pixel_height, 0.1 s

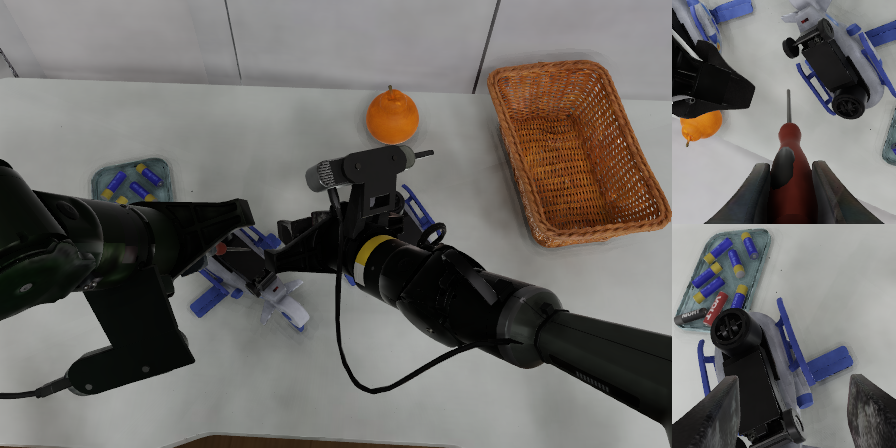R -38 577 316, -59 59 56, 81 37 46, 40. L -124 458 228, 21 87 44, -93 33 -19, 17. Camera 761, 0 88 48, 100 0 0

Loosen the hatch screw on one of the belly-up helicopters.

R315281131522479483501 L192254300498501503483
